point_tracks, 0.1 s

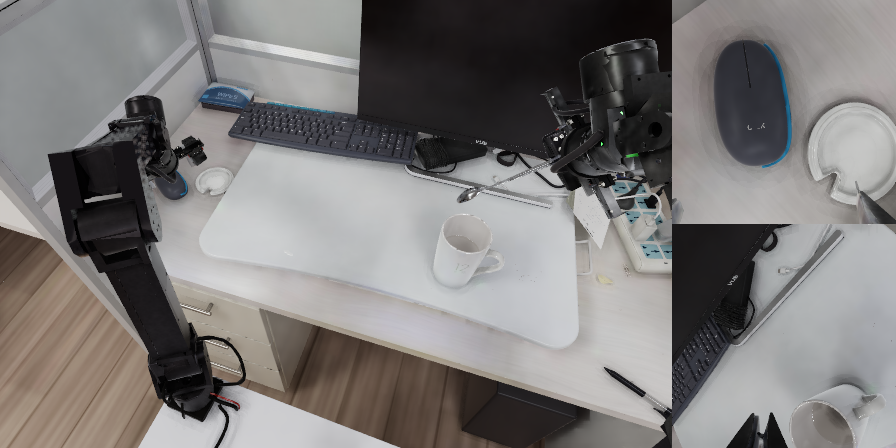R 300 -86 587, 11 -4 99, 45 89 -1, 6. L -349 -105 917, -17 14 98, 82 -53 22, 88. Camera 754, 0 -61 -79
0: (599.7, 149.3, 0.468)
1: (551.3, 152.3, 0.587)
2: (560.0, 169.3, 0.587)
10: (158.9, 158.6, 0.800)
11: (194.6, 162.2, 0.929)
12: (148.9, 187.7, 0.905)

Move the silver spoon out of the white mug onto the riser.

0: (618.6, 144.2, 0.494)
1: (561.0, 167.7, 0.614)
2: (564.0, 181.1, 0.611)
10: (153.8, 151.1, 0.817)
11: (187.5, 161.9, 0.947)
12: (143.0, 188.1, 0.913)
